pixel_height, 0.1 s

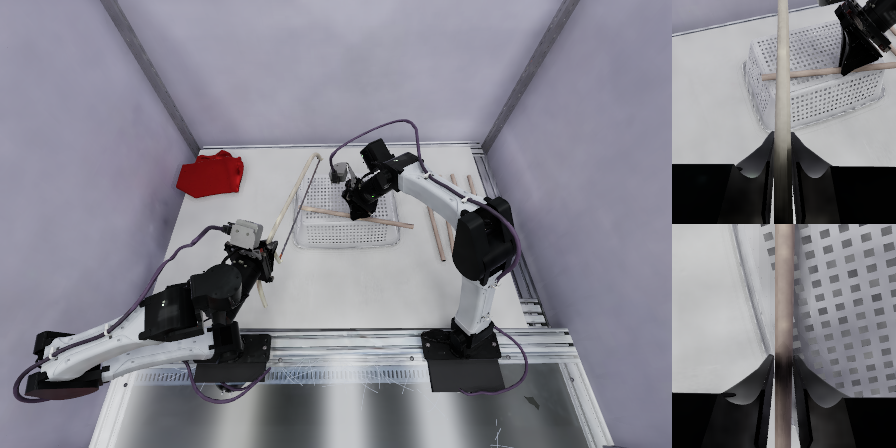R 40 726 465, -62 79 5, 24 13 96, 14. L -153 572 291, 32 19 93, 95 -1 -32, 10. Camera 860, -1 86 51, 100 2 0

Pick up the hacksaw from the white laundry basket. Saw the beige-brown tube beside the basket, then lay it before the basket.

R355212193511494507486 L272233318502498501490
